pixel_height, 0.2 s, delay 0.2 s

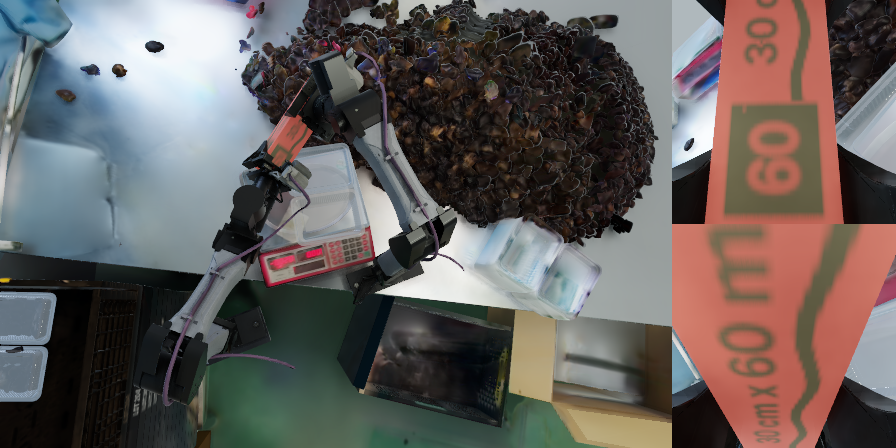R -11 796 401, -36 81 47, 76 54 -36, 60. L -65 827 332, 35 12 93, 75 56 -36, 60. Camera 1070, 8 98 20, 100 -9 0

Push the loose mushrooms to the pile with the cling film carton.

R300121272499499501527 L278151251502501498459
